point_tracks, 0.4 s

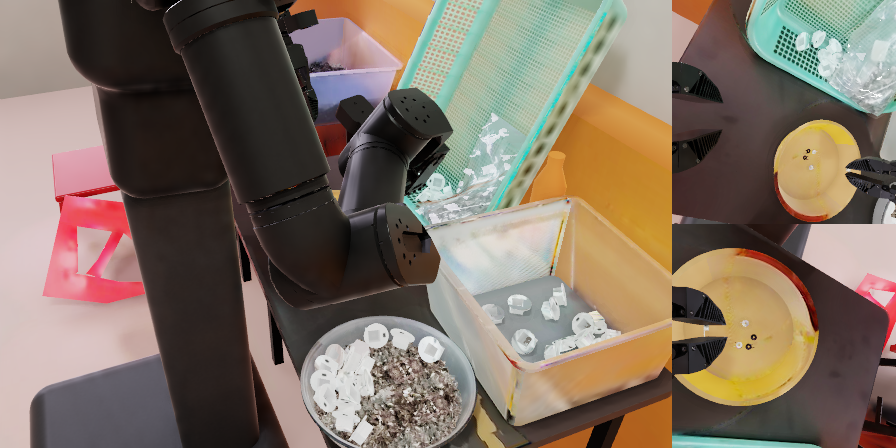R 35 -9 1052, -33 49 81, 75 -38 54, 11. L -64 -209 1232, 34 92 20, -74 39 -55, 27. Camera 686, 0 -81 -58
0: (383.8, 180.5, 0.955)
1: (349.6, 222.4, 1.043)
2: (363.2, 215.5, 1.060)
10: (282.3, 61.1, 1.208)
11: (294.6, 123.0, 1.219)
12: (312.7, 116.0, 1.245)

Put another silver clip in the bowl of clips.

0: (374.9, 202.9, 0.860)
1: (347.6, 242.6, 0.959)
2: (358.7, 239.0, 0.967)
10: (297.4, 75.4, 1.183)
11: (297.8, 139.5, 1.191)
12: (321.0, 135.2, 1.205)
